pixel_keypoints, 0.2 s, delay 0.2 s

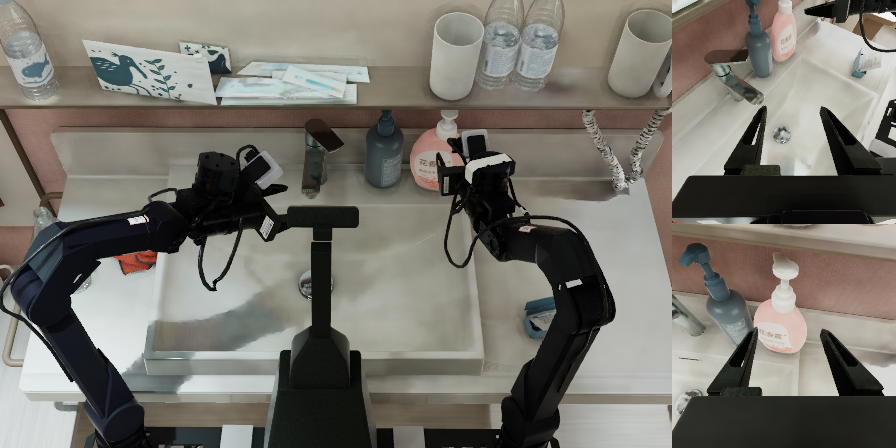R 220 -119 1470, -12 -60 79, 99 -12 6, 69. L -74 -34 1371, 72 -15 68, 58 67 -46, 60. Camera 1404, 0 -56 -83

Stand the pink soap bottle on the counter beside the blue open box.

R639453501596398500648389501 L397484498468490500442445498
